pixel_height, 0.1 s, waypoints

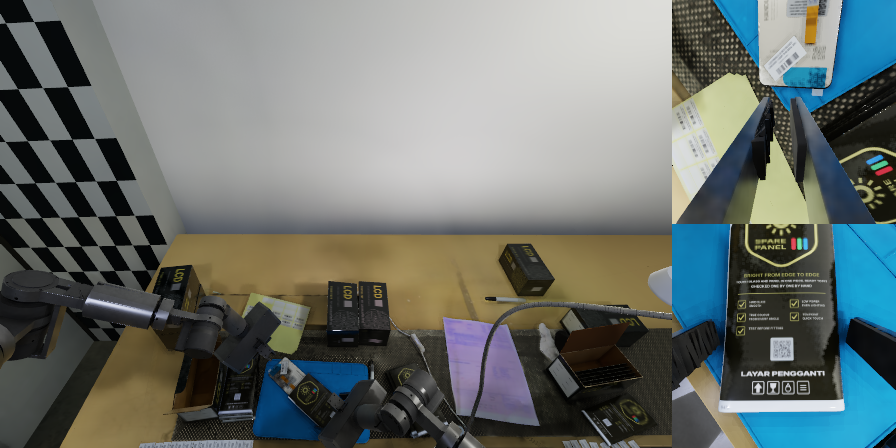R -1 933 306, -40 86 32, 62 0 78, 96. L -183 899 448, 30 95 9, -59 26 -76, 11. Base. Camera 953, 1 66 75, 100 -1 0

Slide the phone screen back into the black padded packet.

R332413020501500501500 L269354053502499502498 B499501500
